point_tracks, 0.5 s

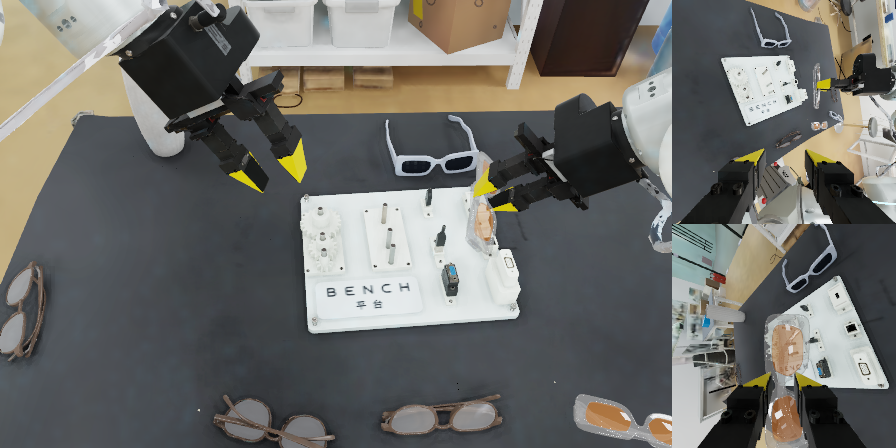R 187 -35 679, -66 30 69, 70 57 42, 23. L -58 -49 538, 52 64 56, 81 -17 -56, 44. Camera 685, 0 -65 -76
0: (584.4, 157.7, 0.597)
1: (478.7, 184.9, 0.670)
2: (499.4, 205.9, 0.688)
10: (193.5, 74.5, 0.471)
11: (301.8, 165.4, 0.520)
12: (252.3, 179.8, 0.556)

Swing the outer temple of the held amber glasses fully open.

0: (490.5, 188.6, 0.544)
1: (382.7, 202.9, 0.611)
2: (391.3, 215.3, 0.621)
10: (255.4, 99.6, 0.487)
11: (352.0, 191.3, 0.533)
12: (300.5, 201.4, 0.570)
